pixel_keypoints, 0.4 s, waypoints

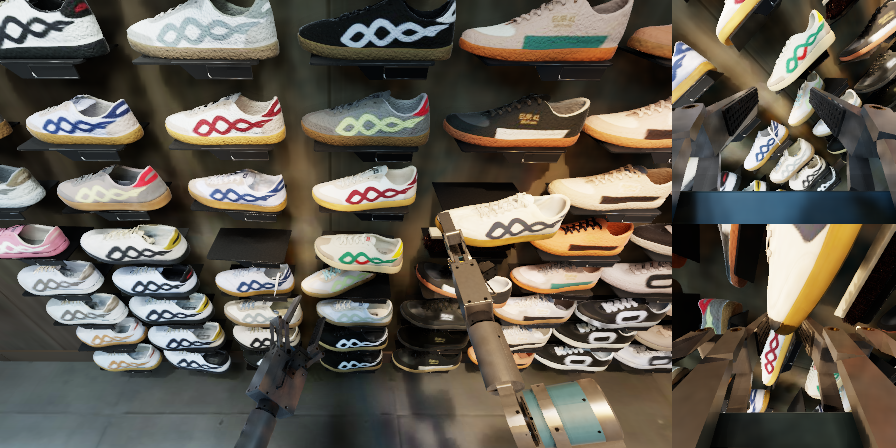R 224 3 651, 2 -65 76, 33 72 61, 34. L -59 193 716, 25 -53 81, 68 69 24, 67. Base. Camera 810, 0 -75 -66

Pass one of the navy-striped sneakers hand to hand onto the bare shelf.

R628569503611498518612508486 L455711526480663539465618507 B500500500
